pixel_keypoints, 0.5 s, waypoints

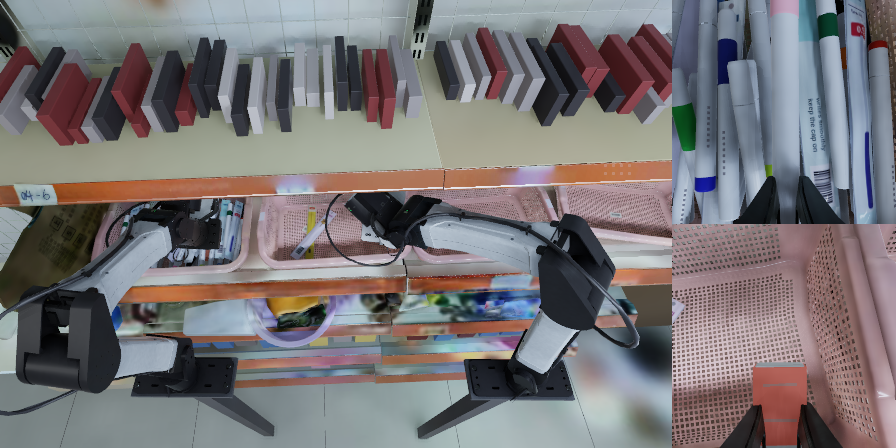R 105 -2 887, 0 -10 100, 100 7 0, 18. L -303 27 914, -5 9 99, 100 6 4, 11. Camera 867, -1 -55 -84

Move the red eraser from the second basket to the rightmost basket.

R585497500565486498574487500 L367511540385521534377521534
